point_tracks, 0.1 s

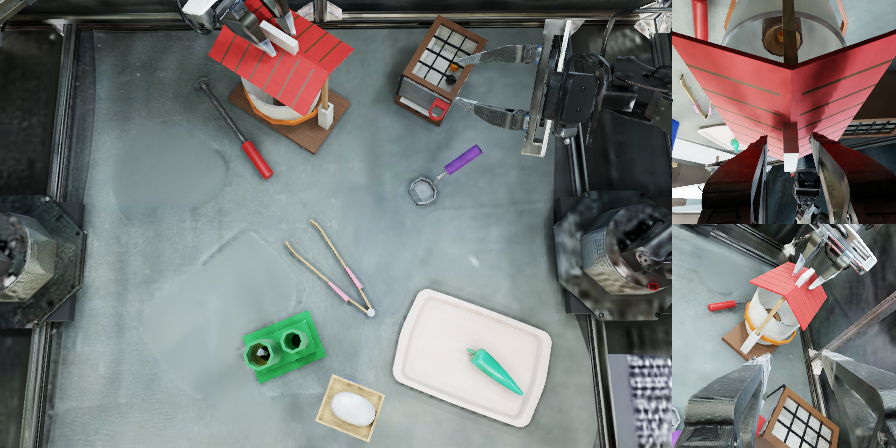R 159 -175 648, -92 -17 34, 5 -94 -34, 37. L -77 -249 713, 43 48 76, 56 -81 20, 33. Camera 845, 2 -21 -98
0: (570.6, 88.9, 0.607)
1: (462.4, 104.8, 0.658)
2: (468.3, 56.6, 0.639)
10: (226.8, -37.3, 0.621)
11: (290.1, 24.9, 0.718)
12: (267.5, 53.8, 0.708)

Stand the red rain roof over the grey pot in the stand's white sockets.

0: (570.6, 89.0, 0.607)
1: (462.3, 105.4, 0.658)
2: (468.4, 56.3, 0.639)
10: (226.4, -39.8, 0.617)
11: (290.9, 22.0, 0.714)
12: (267.7, 52.0, 0.704)
